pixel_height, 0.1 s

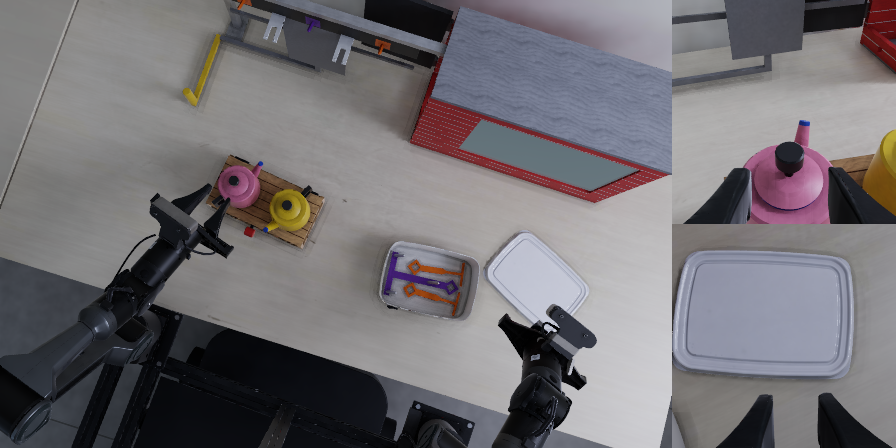R 356 1076 -55, 32 86 39, 77 1 -64, 21. L -214 1068 179, 54 34 77, 82 0 -57, 38. Camera 1232, 0 99 12, 100 0 0

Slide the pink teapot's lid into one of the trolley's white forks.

R543333156500500500501 L224190157499500501501
